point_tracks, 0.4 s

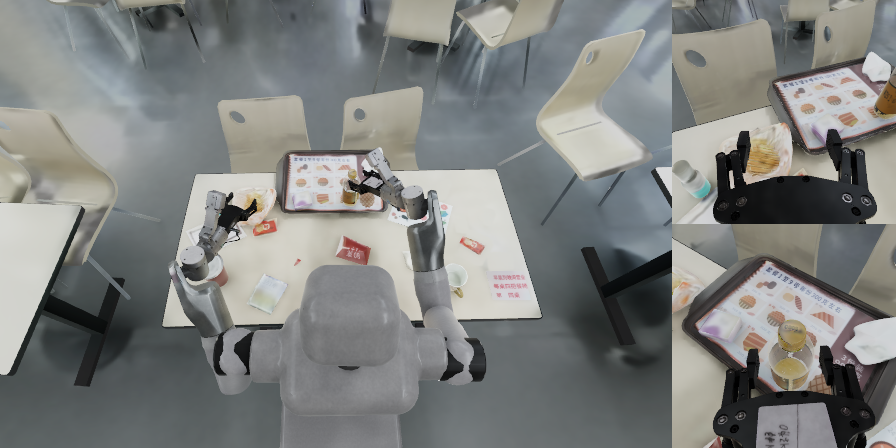R 77 -147 1202, -55 -36 75, 77 -56 30, 56. L -284 -71 1114, 30 -69 66, 95 27 -14, 70. Camera 1198, 1 -46 -89
0: (383.5, 189.6, 1.112)
1: (350.7, 185.0, 1.191)
2: (368.3, 172.8, 1.213)
10: (222.0, 228.2, 1.034)
11: (255.6, 204.5, 1.107)
12: (228.4, 196.7, 1.120)

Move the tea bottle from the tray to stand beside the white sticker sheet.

0: (379.0, 187.0, 1.129)
1: (347.1, 182.5, 1.208)
2: (364.3, 170.7, 1.230)
